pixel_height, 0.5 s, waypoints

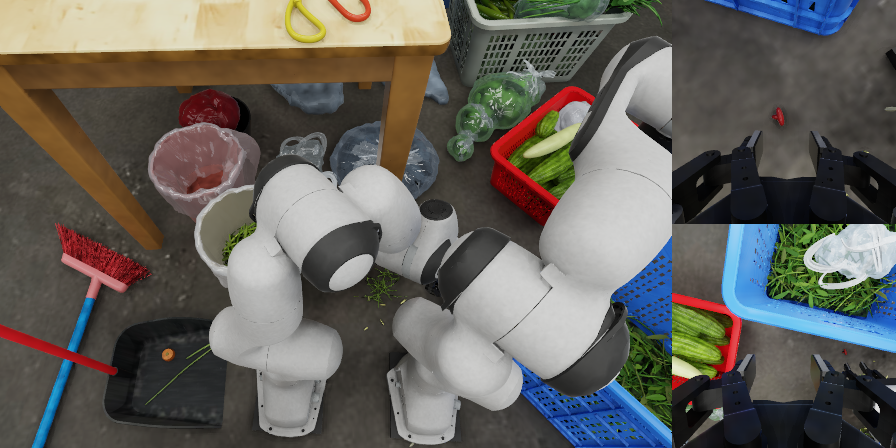R 566 682 482, 0 100 0, -60 0 -80, 49. L 285 1067 394, 23 96 -16, -54 -1 -84, 42. Camera 1146, 0 88 48, 100 0 0

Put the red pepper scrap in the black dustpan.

R620176464500499500501 L446286071500498499500
